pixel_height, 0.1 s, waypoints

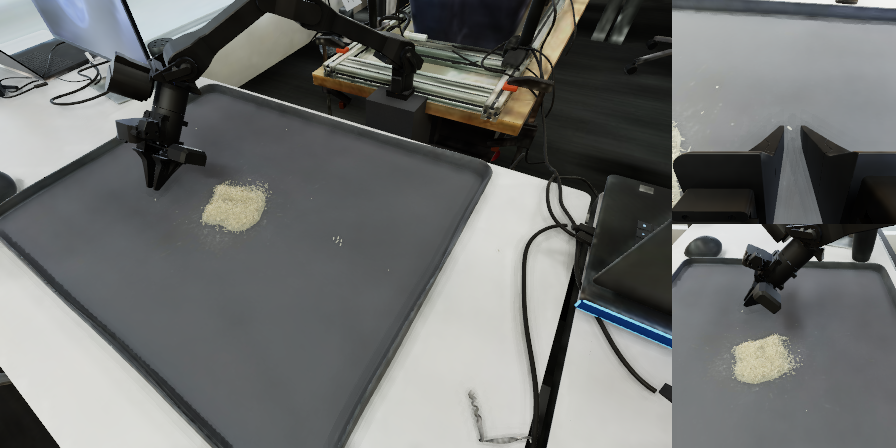R -393 423 504, -33 72 -61, -88 0 47, 15. Camera 457, -6 75 66, 100 7 0

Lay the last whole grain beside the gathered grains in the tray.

R154185031500500499501
